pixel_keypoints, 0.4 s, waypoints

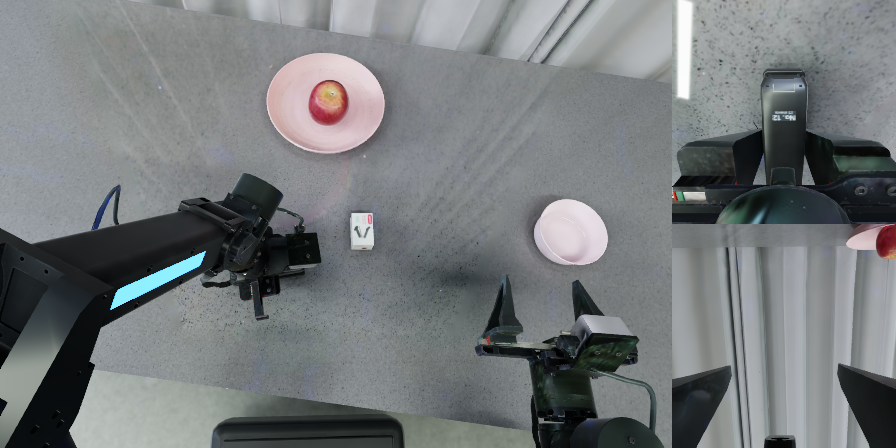R 247 77 503, 6 -88 46, -99 -9 -6, 85. L -115 77 693, 12 28 95, -17 -94 30, 33. Camera 715, 6 -33 -94

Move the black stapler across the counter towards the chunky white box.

R723755500 L414560510438565505438606505
